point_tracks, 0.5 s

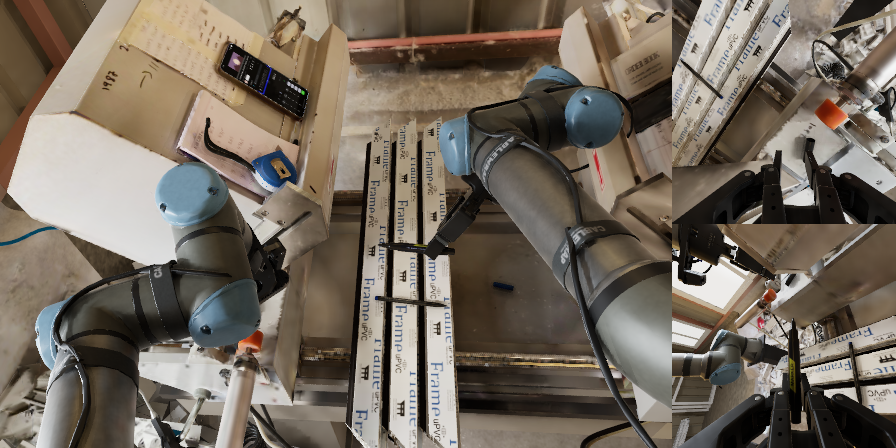R 154 41 862, -58 79 19, 17 -12 98, 15. L -127 104 866, 11 47 88, -82 54 -19, 31. Camera 1060, -13 -62 -78
0: (481.1, 189.1, 0.839)
1: (433.2, 251.6, 0.845)
2: (433.0, 248.0, 0.879)
10: (236.3, 258.3, 0.760)
11: (242.8, 298.3, 0.861)
12: (269.9, 280.4, 0.870)

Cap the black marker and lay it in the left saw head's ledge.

0: (483.5, 183.9, 0.837)
1: (435.2, 245.6, 0.851)
2: (434.8, 243.4, 0.871)
10: (228.9, 258.4, 0.761)
11: (232.6, 297.2, 0.862)
12: (261.2, 280.8, 0.872)
